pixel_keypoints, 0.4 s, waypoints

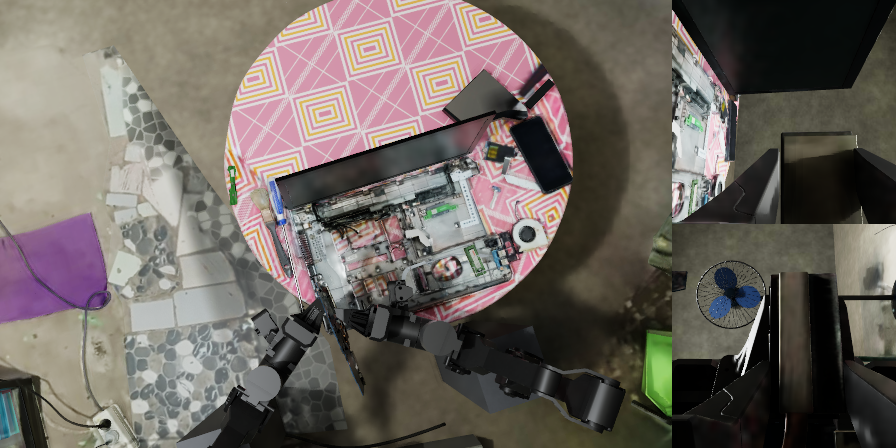R 5 160 1314, -97 -24 4, 1 12 99, 27. L -24 135 1322, 56 -82 14, 4 -14 -99, 27. Camera 1511, 0 -11 -99

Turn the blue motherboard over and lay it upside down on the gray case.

R568658500504634489504634510 L449695500487612510486613490
